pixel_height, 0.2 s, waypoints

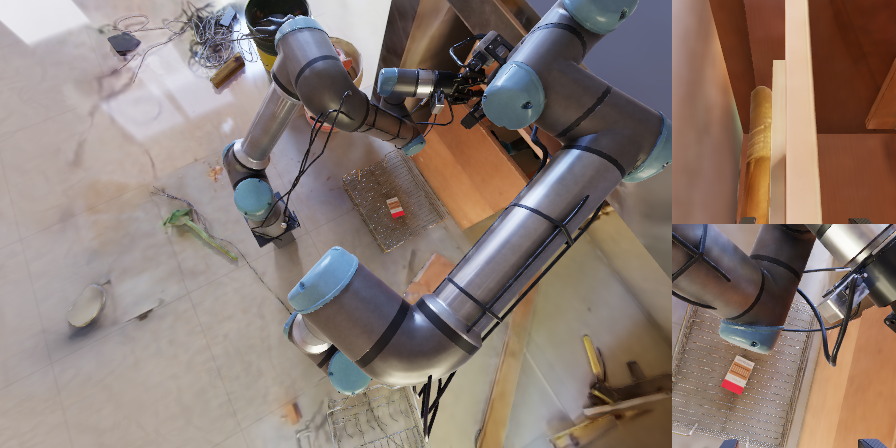R 330 548 418, 2 98 21, 71 -17 69, 63. L 461 689 615, 100 0 -6, 0 100 0, 49. Camera 1309, 1 96 27, 100 -1 0

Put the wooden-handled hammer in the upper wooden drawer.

R476114761500500500499 L470087621500500500499
